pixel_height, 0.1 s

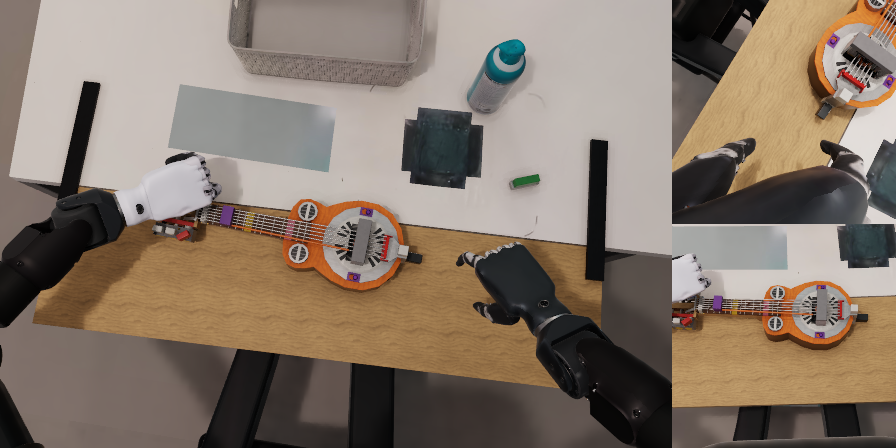R 203 887 87, -35 93 -5, -38 -9 92, 58, tips -17 84 170, -16 161 178, -33 104 137, -39 104 115, -53 104 115. L -226 957 263, 3 97 26, 100 -5 6, 10, tips 42 114 145, 40 155 144, 50 116 106, 63 116 91, 86 113 82. Camera 1038, 0 98 20, 100 0 0

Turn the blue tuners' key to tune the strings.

R469286151500500500502t500500500i500500500 L199186081500502500490t500499500i500500500l500500500
